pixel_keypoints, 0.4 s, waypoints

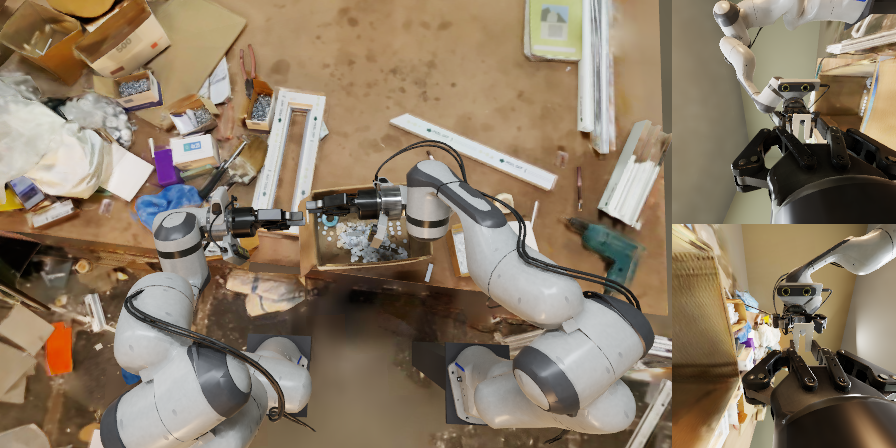R -61 -41 964, -100 5 -1, 0 -21 -98, 34. L -86 -12 955, 100 -6 0, 2 20 98, 57. Camera 1285, 0 -20 -98

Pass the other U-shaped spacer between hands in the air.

R525470501477474484477472519 L416496501466497505462487498
